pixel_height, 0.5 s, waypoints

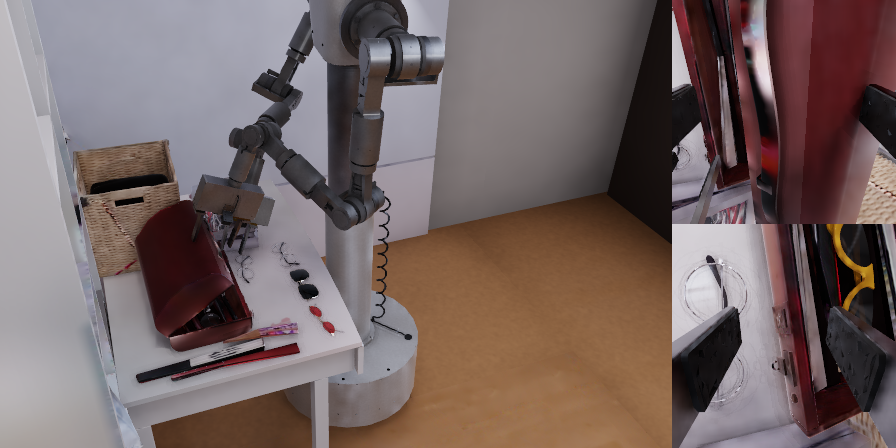R -309 1215 1654, -29 85 -45, -90 -40 -19, 50. L -333 1086 1519, -39 91 -15, -85 -42 -32, 94. Base. Camera 1303, 0 56 83, 100 0 0

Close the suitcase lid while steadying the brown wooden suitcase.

R239240105500500500501 L221243199500500500499 B500500500
